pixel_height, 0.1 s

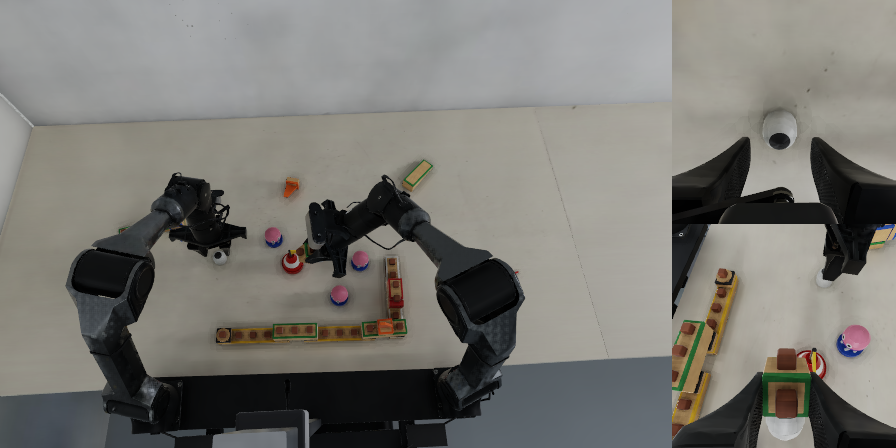R -46 865 313, -65 74 -15, -14 7 99, 31. L -273 962 351, 1 99 -16, 100 0 4, 45. Camera 1013, 1 92 40, 100 -1 0

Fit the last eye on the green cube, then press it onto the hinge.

R311252152509488502469 L216250051500500500501
